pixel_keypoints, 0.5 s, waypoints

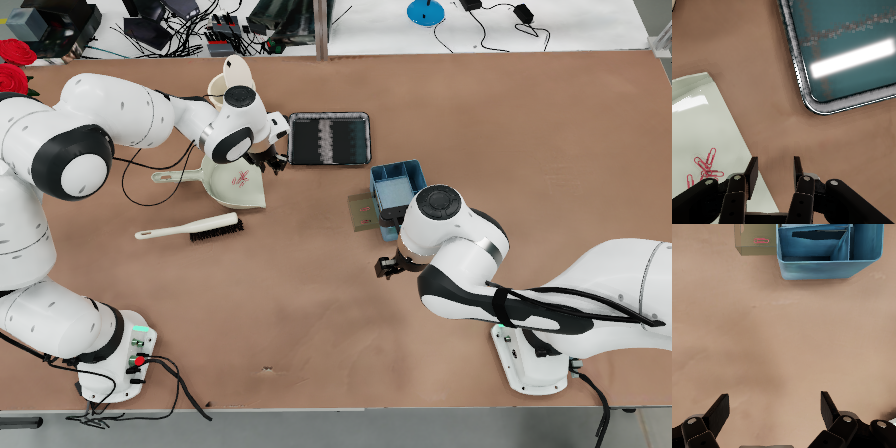R 163 113 997, 1 41 91, 98 -19 8, 88. L -197 -161 1271, 4 36 93, 97 22 -13, 39. Camera 1141, 0 -41 -91

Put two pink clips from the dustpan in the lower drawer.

R577546500545579500592564500 L403382515420418513404417508
